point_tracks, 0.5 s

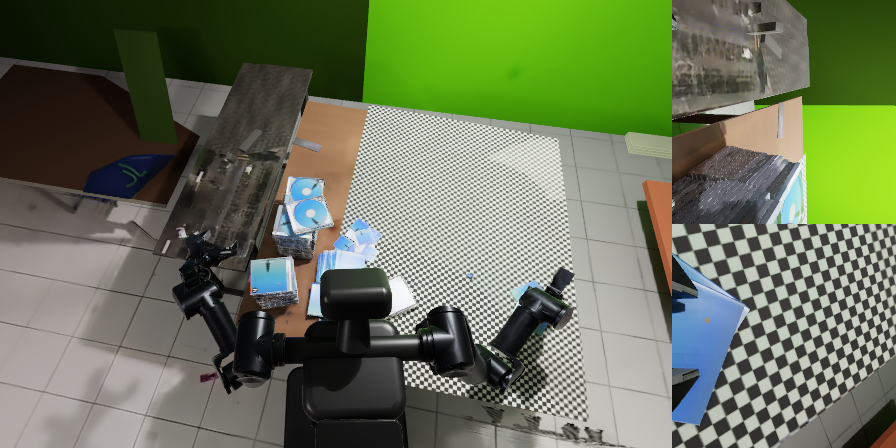R 754 263 1373, 35 1 94, 81 49 -31, 54. L -400 40 1339, 36 -64 68, 93 31 -20, 107. Camera 1365, -1 -49 -87
0: (544.7, 300.5, 1.260)
1: (529.1, 289.3, 1.384)
2: (548.6, 300.3, 1.361)
10: (206.0, 258.3, 1.258)
11: (241.1, 240.5, 1.326)
12: (210.7, 229.4, 1.351)

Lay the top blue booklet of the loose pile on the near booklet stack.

0: (544.4, 299.3, 1.271)
1: (532.8, 290.3, 1.391)
2: (545.3, 297.5, 1.376)
